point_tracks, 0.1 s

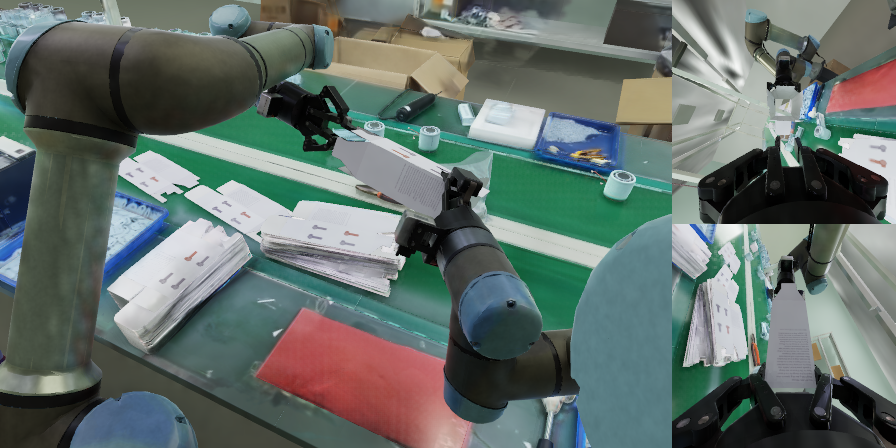R 160 -43 744, -2 -47 88, 31 -84 -44, 68. L 30 -159 879, 78 51 -36, -34 84 43, 25. Camera 729, 0 -77 -64
0: (456.7, 233.9, 0.638)
1: (427.1, 220.3, 0.764)
2: (450.0, 171.5, 0.725)
10: (302.8, 110.5, 0.923)
11: (347.7, 148.8, 0.889)
12: (356.5, 126.4, 0.869)

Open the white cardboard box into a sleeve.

0: (455.7, 235.5, 0.639)
1: (431.7, 210.9, 0.755)
2: (444.8, 184.8, 0.734)
10: (302.8, 110.0, 0.921)
11: (347.8, 148.3, 0.887)
12: (356.6, 125.9, 0.868)
